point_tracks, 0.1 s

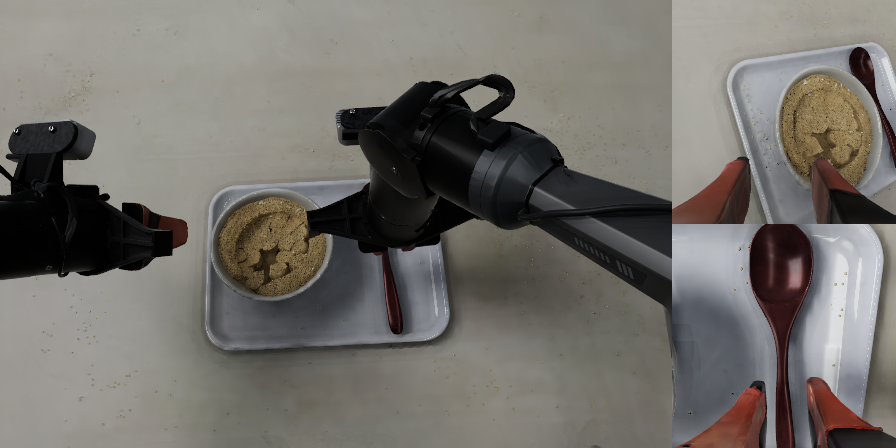R 56 14 628, 0 34 94, 99 -10 4, 23. L -165 6 571, 52 -4 85, 85 6 -52, 30. Camera 642, 0 -42 -91
0: (402.9, 192.2, 0.515)
1: (370.0, 240.4, 0.627)
2: (411.8, 236.0, 0.629)
10: (37.6, 237.0, 0.469)
11: (177.6, 231.8, 0.559)
12: (139.8, 228.2, 0.584)

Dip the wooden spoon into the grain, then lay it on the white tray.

0: (406.3, 186.0, 0.507)
1: (371.1, 234.5, 0.620)
2: (414.1, 231.2, 0.621)
10: (37.6, 237.0, 0.469)
11: (178.1, 231.8, 0.558)
12: (139.4, 228.1, 0.585)
